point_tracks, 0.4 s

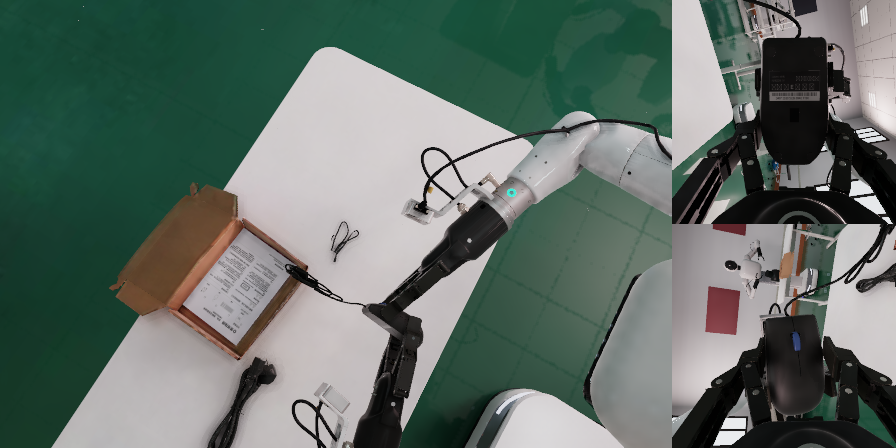R 79 140 884, -75 65 -8, -4 8 100, 57. L 116 159 888, 29 -92 26, 20 -21 -96, 59. Camera 1191, 0 -29 -96
0: (440.6, 262.3, 0.893)
1: (388.5, 313.9, 0.846)
2: (382.5, 309.9, 0.923)
10: (388.1, 397.7, 0.857)
11: (416.2, 321.9, 0.851)
12: (400.4, 323.8, 0.926)

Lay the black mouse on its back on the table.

0: (440.6, 262.5, 0.893)
1: (389.3, 314.7, 0.830)
2: (381.0, 309.0, 0.937)
10: (387.6, 396.9, 0.856)
11: (411.5, 321.5, 0.869)
12: (404.0, 322.4, 0.905)
